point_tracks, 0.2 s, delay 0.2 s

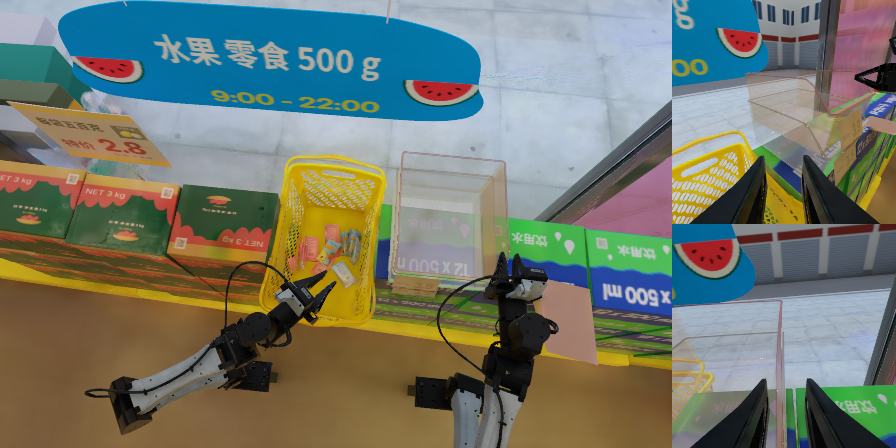R 382 78 952, 10 -91 40, 99 12 2, 29. L -21 124 957, 75 -63 18, 66 71 -27, 29. Camera 1408, -1 -35 -94
0: (512.9, 313.2, 0.904)
1: (498.3, 257.9, 0.952)
2: (520.2, 260.5, 0.953)
10: (284.6, 316.3, 0.936)
11: (333.7, 288.2, 0.950)
12: (319.5, 272.0, 0.963)

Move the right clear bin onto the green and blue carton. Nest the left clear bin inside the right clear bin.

0: (520.6, 343.4, 0.846)
1: (504.8, 282.4, 0.889)
2: (528.5, 284.7, 0.890)
10: (284.6, 316.3, 0.936)
11: (333.8, 288.3, 0.950)
12: (319.4, 271.9, 0.964)
